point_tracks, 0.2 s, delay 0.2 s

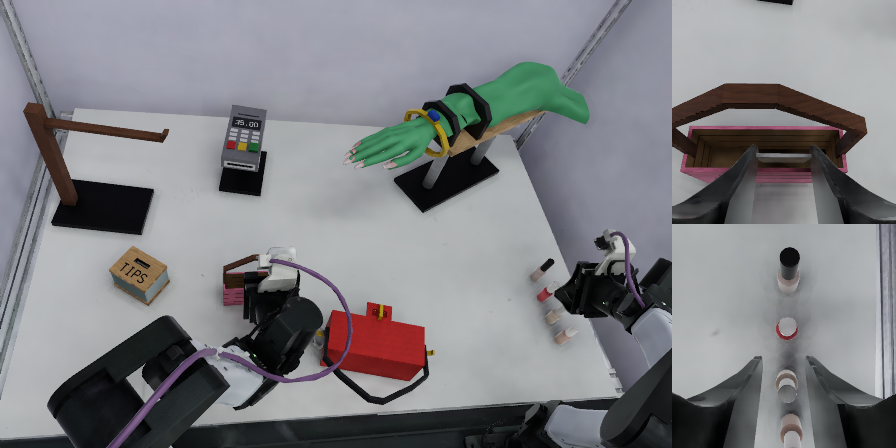R 459 133 971, -20 -29 94, 98 2 21, 32. L -123 99 873, -20 -68 71, 97 -4 24, 39. Camera 859, 18 -57 -80
0: (612.2, 319.8, 0.859)
1: (556.7, 291.4, 0.966)
2: (579.8, 291.1, 0.976)
10: (274.4, 336.3, 0.788)
11: (283.3, 278.4, 0.880)
12: (249.9, 280.7, 0.866)

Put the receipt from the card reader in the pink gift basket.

0: (612.2, 319.8, 0.858)
1: (556.8, 291.4, 0.966)
2: (579.7, 291.1, 0.976)
10: (277.4, 333.8, 0.792)
11: (284.4, 277.1, 0.883)
12: (254.9, 279.0, 0.871)
